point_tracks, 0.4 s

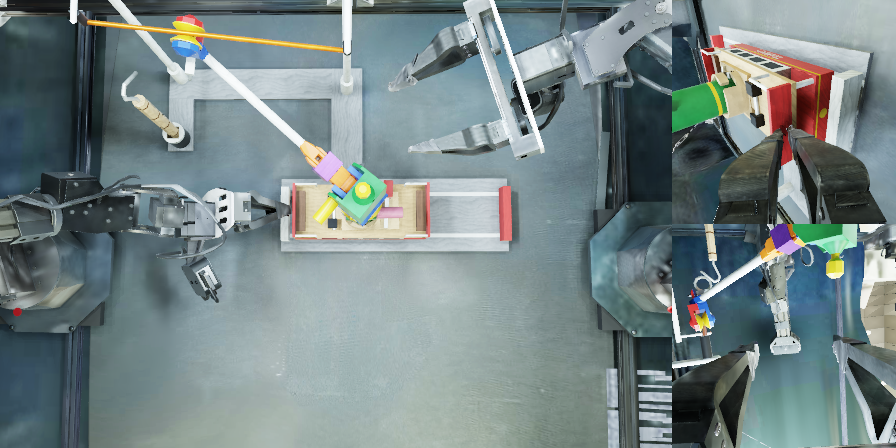R 71 -106 525, -88 29 38, 27 96 -12, 57. L -77 -19 786, 86 4 52, -52 8 85, 0. Camera 857, -2 -8 -100
0: (533.1, 65.8, 0.479)
1: (397.2, 79.1, 0.529)
2: (419.6, 152.7, 0.520)
10: (202.6, 206.1, 0.724)
11: (280.3, 211.6, 0.794)
12: (286.2, 210.1, 0.777)

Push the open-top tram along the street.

0: (533.0, 66.1, 0.479)
1: (397.2, 79.5, 0.530)
2: (419.6, 153.0, 0.520)
10: (212.5, 206.0, 0.725)
11: (289.0, 211.6, 0.796)
12: (295.2, 210.3, 0.779)
